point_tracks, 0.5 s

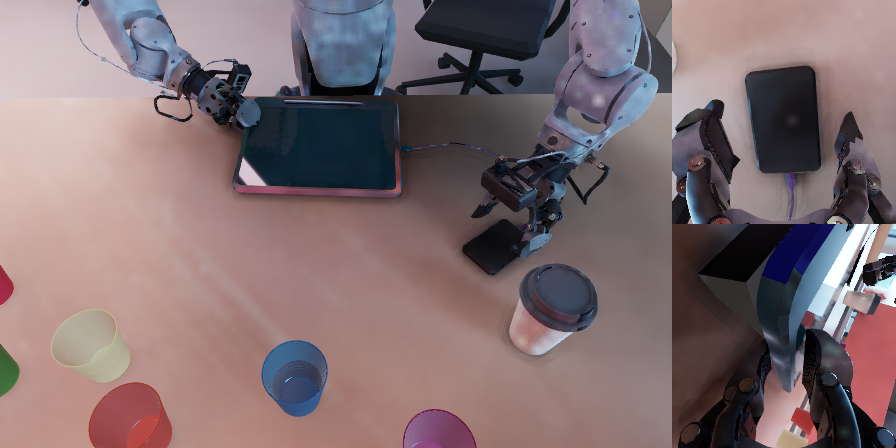R -170 -201 914, 81 58 13, 46 -47 -75, 26. L 257 15 709, -40 80 45, -53 -61 60, 84. Camera 597, -1 -64 -77
0: (202.3, 88.7, 0.898)
1: (248.7, 132.3, 0.931)
2: (256.0, 117.8, 0.897)
10: (545.8, 168.7, 0.654)
11: (475.6, 214.0, 0.740)
12: (524.8, 255.0, 0.678)

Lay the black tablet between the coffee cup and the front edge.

0: (202.2, 88.7, 0.898)
1: (250.6, 128.3, 0.921)
2: (253.8, 122.0, 0.906)
10: (530.8, 99.8, 0.690)
11: (465.6, 155.7, 0.763)
12: (491.5, 168.3, 0.665)
